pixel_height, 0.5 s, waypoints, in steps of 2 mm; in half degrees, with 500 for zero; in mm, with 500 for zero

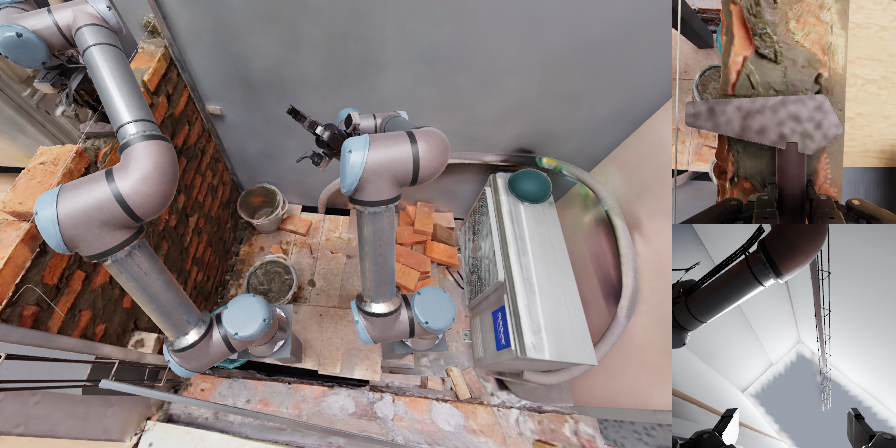R -102 524 589, -54 -81 -22, 61 -20 -76, 87. L -688 620 713, 0 100 -1, -100 0 5, 23. Camera 1619, -2 88 48, 100 2 0

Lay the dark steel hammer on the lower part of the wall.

R298115547500500500501 L091098528507500504525
